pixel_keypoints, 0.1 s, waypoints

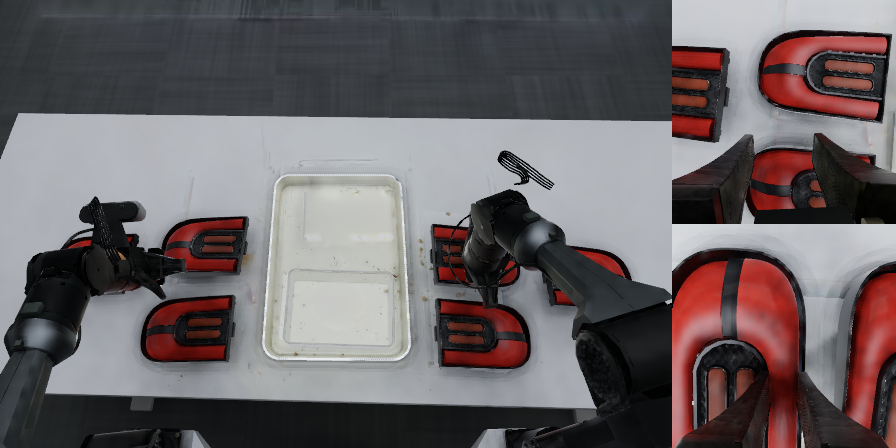R 244 85 832, 11 44 89, 3 89 -45, 20. L -298 69 756, -1 7 100, 100 -6 1, 43. Camera 856, -2 -43 -90

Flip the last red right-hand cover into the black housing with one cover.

R651532500639565495640581505 L278569500334564500292568500
